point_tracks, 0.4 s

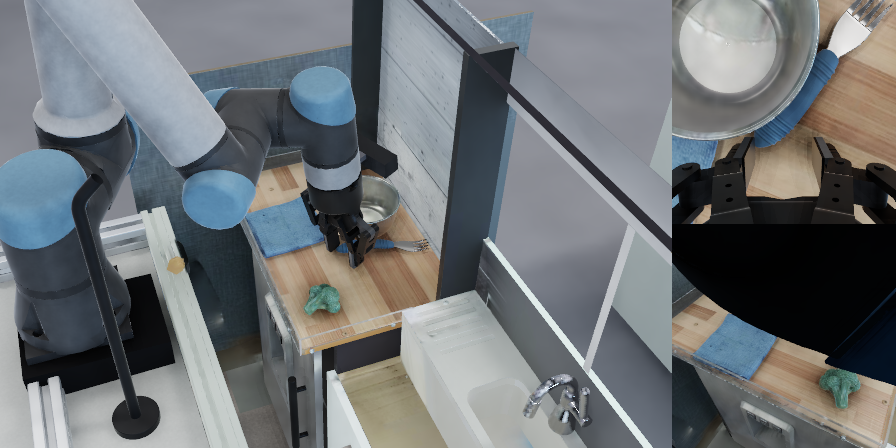R 12 36 1165, 10 69 72, 70 47 -54, 41. Camera 811, 0 -76 -65
0: (335.8, 190.4, 1.078)
1: (329.7, 238.7, 1.181)
2: (358.7, 258.8, 1.148)

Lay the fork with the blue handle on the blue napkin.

0: (337.5, 192.5, 1.073)
1: (331.2, 240.9, 1.176)
2: (360.5, 261.1, 1.143)
